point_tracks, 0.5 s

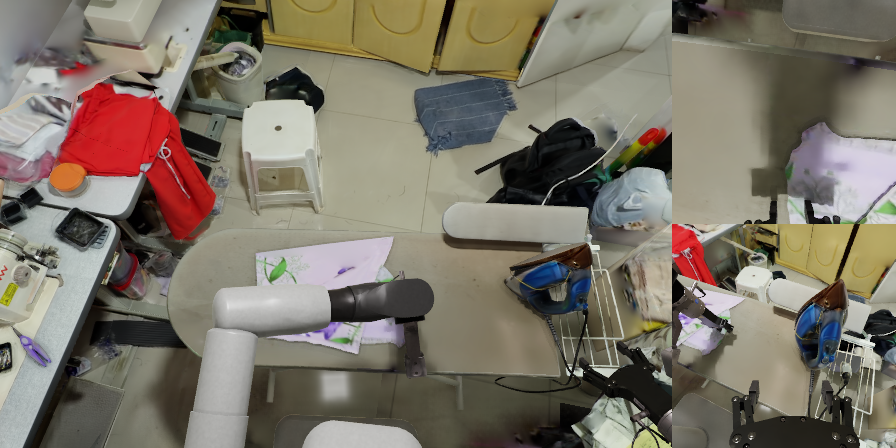R 470 234 860, -28 -45 85, 93 -33 14, 71. L 164 186 1192, 11 17 98, -98 16 8, 31. Camera 1174, 0 -44 -90
0: (663.7, 410.7, 0.758)
1: (582.9, 367.6, 0.853)
2: (627.4, 348.4, 0.866)
10: (405.4, 300.3, 1.074)
11: (393.4, 302.6, 1.194)
12: (414.4, 299.5, 1.190)

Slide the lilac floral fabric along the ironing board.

10: (405.3, 301.3, 1.081)
11: (399.3, 302.6, 1.200)
12: (407.4, 301.3, 1.198)
